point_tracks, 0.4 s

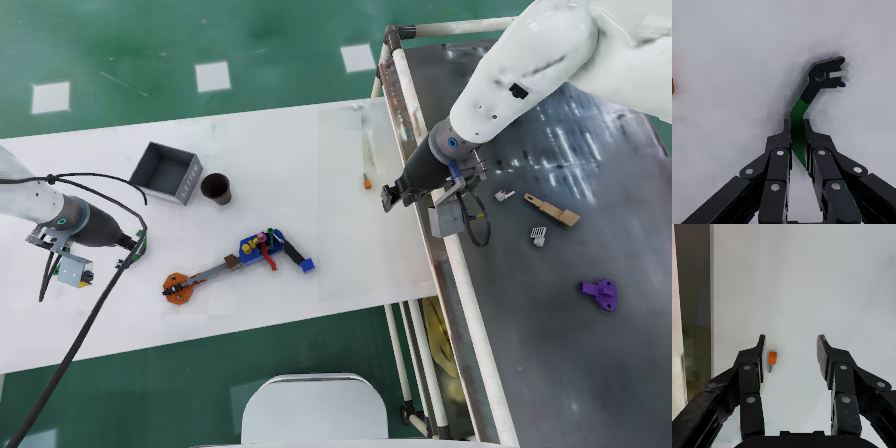R 126 -41 683, -15 29 94, -94 27 -23, 41. L -476 61 791, -6 31 95, -95 -32 5, 10. Camera 809, 5 -32 -95
0: (418.8, 180.1, 0.570)
1: (409.2, 200.6, 0.690)
2: (383.0, 208.0, 0.676)
10: (109.2, 235.5, 0.677)
11: (133.4, 247.3, 0.792)
12: (144.6, 251.3, 0.791)

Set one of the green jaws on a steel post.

0: (418.9, 180.0, 0.570)
1: (409.3, 200.6, 0.690)
2: (383.0, 208.0, 0.676)
10: (107.7, 236.5, 0.665)
11: (134.3, 250.5, 0.778)
12: (142.9, 251.1, 0.779)
